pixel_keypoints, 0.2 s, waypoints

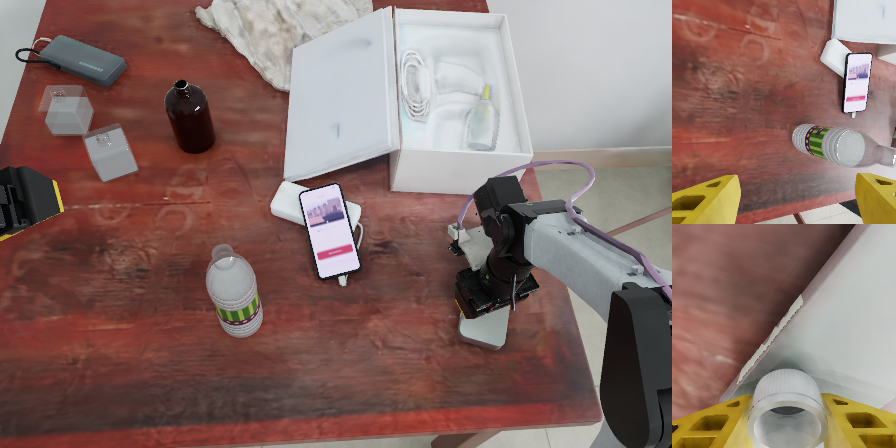R 228 124 855, -3 50 86, 93 -31 22, 32. L -331 -10 597, 36 1 93, 88 -33 -33, 59. Camera 830, 4 -51 -86

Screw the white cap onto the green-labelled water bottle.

R669565494634621497656609494 L110481500224469501175503499
